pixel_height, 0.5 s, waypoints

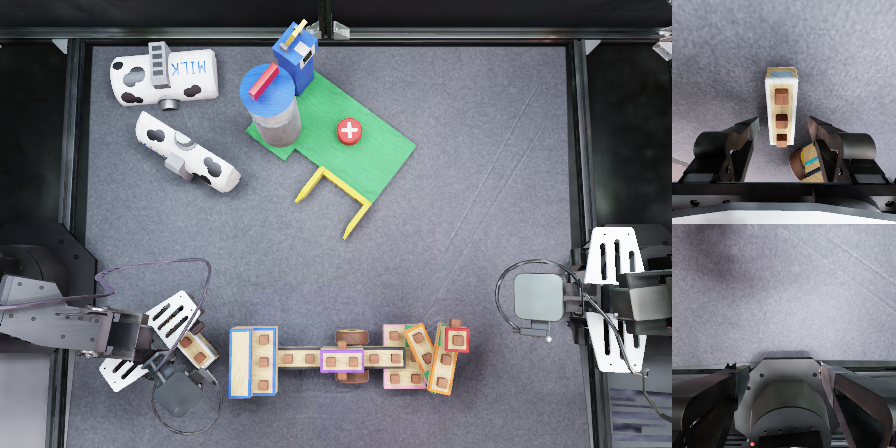R 299 650 -12, 0 100 1, 1 -1 100, 53. L -231 800 -84, 18 97 -17, 72 -1 70, 53. Camera 844, 0 99 12, 100 0 0

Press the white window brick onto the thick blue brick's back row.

R574296194500500500501 L187342029499501500501
